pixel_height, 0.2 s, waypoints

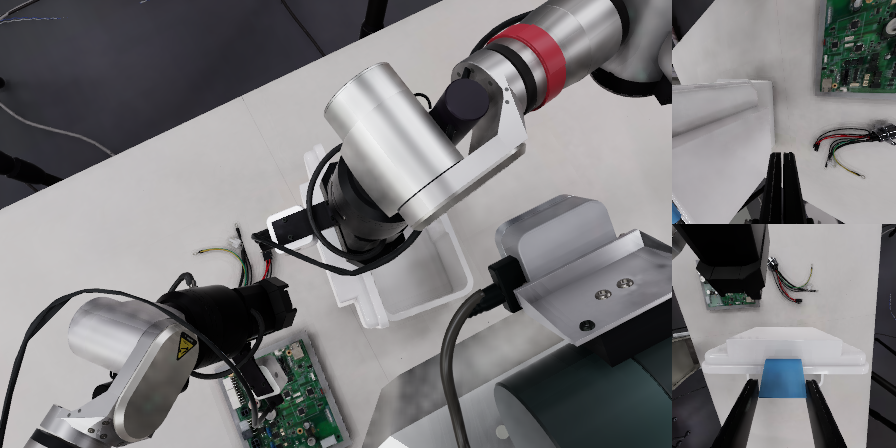R 22 644 123, -13 99 -5, -33 1 94, 48. L -78 754 33, 49 85 18, -80 53 -29, 0. Camera 933, 0 98 19, 100 0 0

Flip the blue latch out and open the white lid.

R349226289502500495498 L277305179500500500501
